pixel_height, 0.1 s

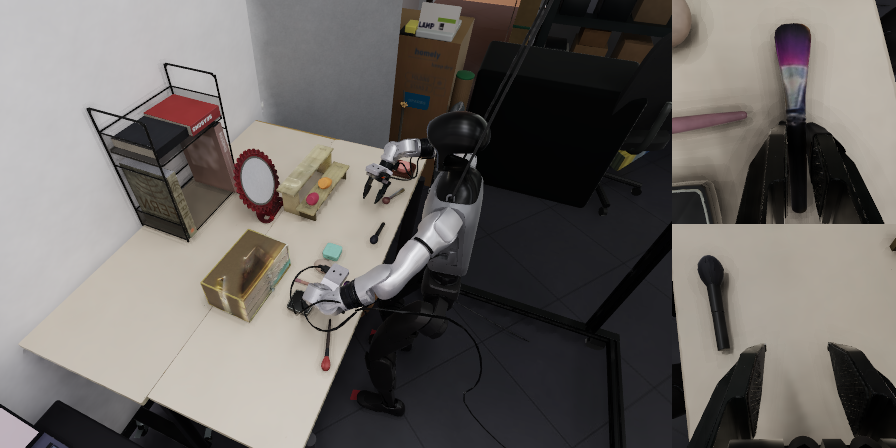R 118 904 1018, -43 71 -56, -79 1 62, 41. L 3 962 650, 31 81 50, 85 -1 -53, 12. Camera 974, 0 71 70, 100 0 0

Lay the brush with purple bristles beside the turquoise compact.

R373197070500501500499 L337298020500500500488
